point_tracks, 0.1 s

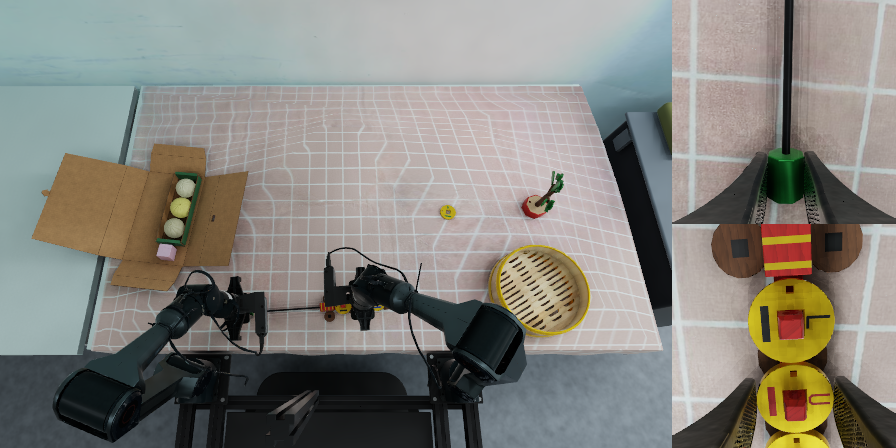R 57 197 988, -5 35 94, -5 -94 34, 41. L -216 217 981, 22 33 92, 7 93 -35, 19. Camera 1016, 0 -35 -94
0: (364.4, 294.6, 0.876)
1: (359.9, 315.8, 0.978)
2: (358.0, 291.2, 0.999)
10: (225.2, 305.2, 0.870)
11: (248.3, 320.0, 0.974)
12: (248.4, 304.1, 0.987)

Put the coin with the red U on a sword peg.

0: (364.4, 295.1, 0.876)
1: (360.1, 319.4, 0.976)
2: (357.8, 288.5, 1.002)
10: (225.2, 305.1, 0.870)
11: (248.3, 317.1, 0.976)
12: (248.4, 306.9, 0.985)
